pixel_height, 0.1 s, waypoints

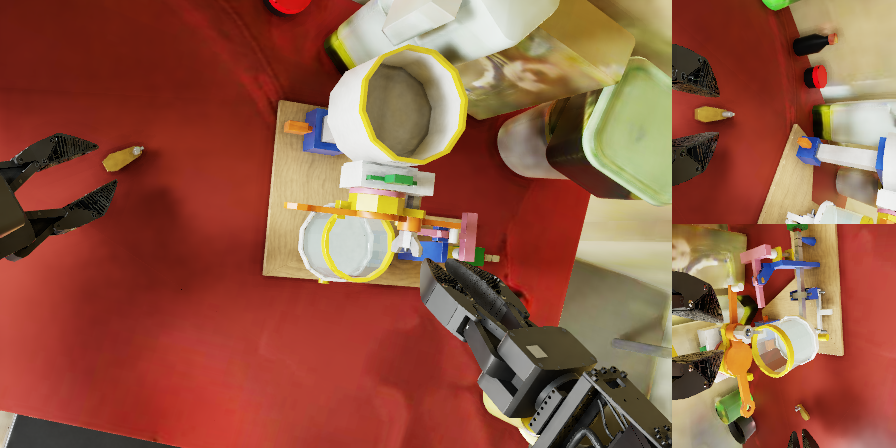R 352 616 -34, -19 79 58, -97 -26 3, 27. L 50 816 69, 76 50 41, 47 0 -88, 35. Camera 868, 37 93 1, 93 -37 0

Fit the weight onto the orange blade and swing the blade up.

R442268252500500500501 L101166049499501500496
